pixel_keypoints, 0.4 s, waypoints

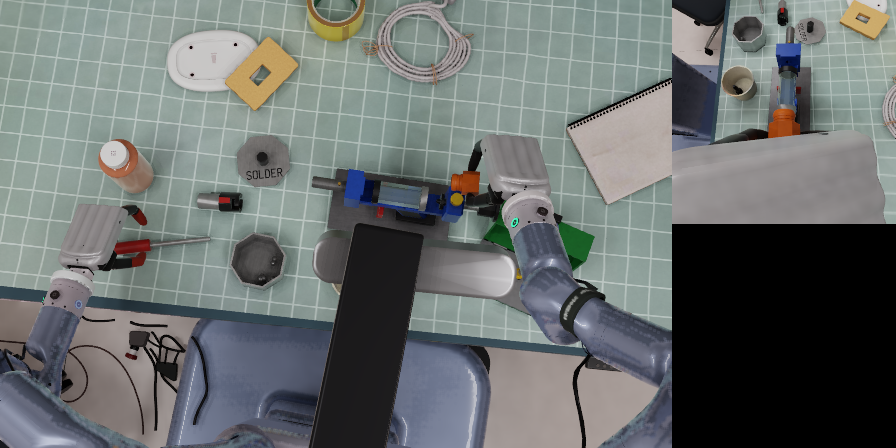R 192 -59 1187, -52 17 84, 10 -96 26, 31, tips -13 69 146, -28 114 143, -27 76 81, -46 82 80, -64 89 75. L -311 23 1335, 65 5 76, 2 -100 6, 42, tips 13 63 144, 28 121 142, 26 80 79, 43 82 74, 61 89 69. Camera 1386, 0 -18 -98

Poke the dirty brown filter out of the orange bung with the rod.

R695409500634449503634428497t500500500i500500500 L201529520267507520270559515
